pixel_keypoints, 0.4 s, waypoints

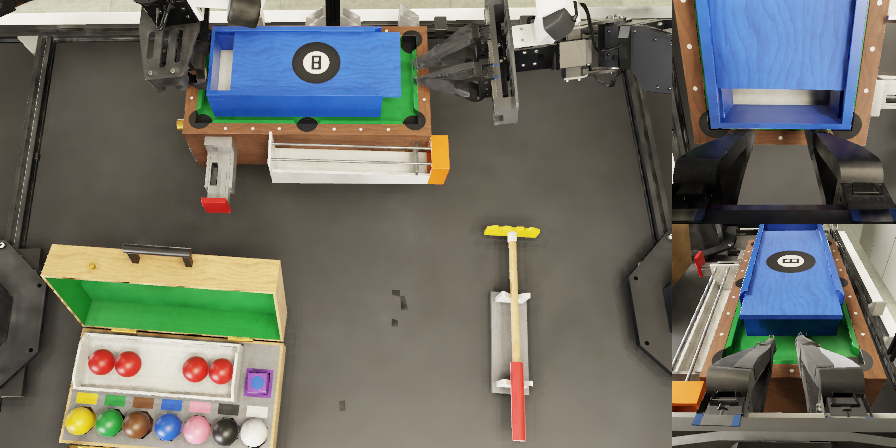R 104 -179 720, -97 7 21, 0 -94 33, 16. L -156 -184 728, 18 32 93, 0 95 -32, 39. Camera 782, -1 -33 -95

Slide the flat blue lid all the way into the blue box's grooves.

R698243495591284494589239496 L321166500365295501369236499
